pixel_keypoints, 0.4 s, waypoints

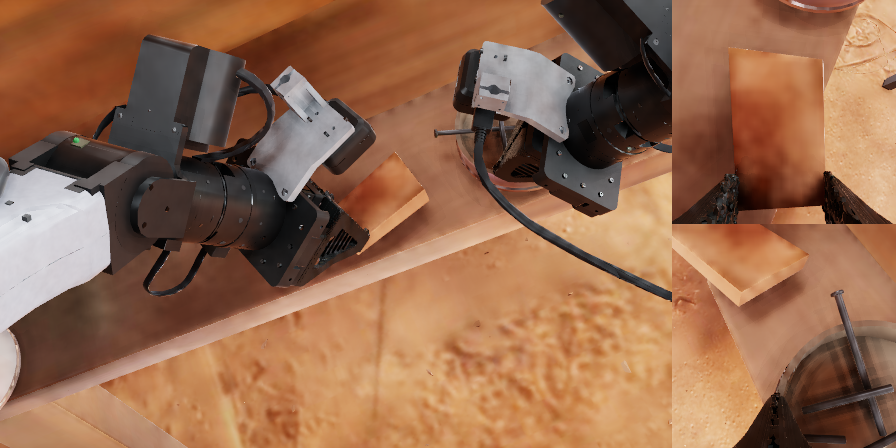R 134 -41 790, -48 27 83, 22 -88 42, 0. L 1 0 802, 66 11 75, 58 57 -59, 44. Camera 710, -22 -47 -86

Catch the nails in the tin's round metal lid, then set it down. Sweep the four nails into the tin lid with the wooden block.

R777358530670456527673430525 L405476518533535522490474516
